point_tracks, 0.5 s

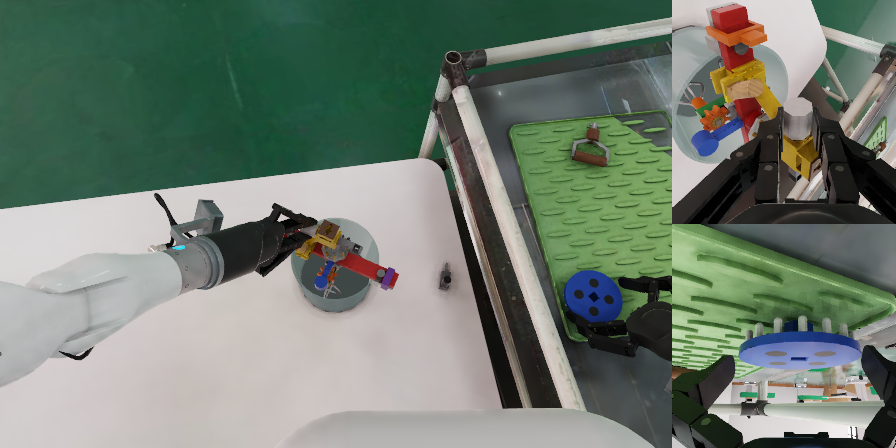R 401 114 846, -40 -26 88, -82 52 -22, 96. L -47 7 892, 53 -18 83, 31 -87 -39, 22. Camera 1037, 0 -40 -92
0: (662.7, 329.5, 0.741)
1: (617.9, 276.6, 0.859)
2: (564.5, 317.3, 0.834)
10: (261.0, 243.7, 0.793)
11: (311.3, 217.3, 0.884)
12: (303.9, 239.1, 0.901)

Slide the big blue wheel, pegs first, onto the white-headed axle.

0: (654.1, 325.9, 0.752)
1: (611.3, 273.9, 0.870)
2: (558.1, 314.3, 0.845)
10: (261.1, 243.7, 0.793)
11: (309.3, 223.0, 0.889)
12: (305.8, 233.5, 0.896)
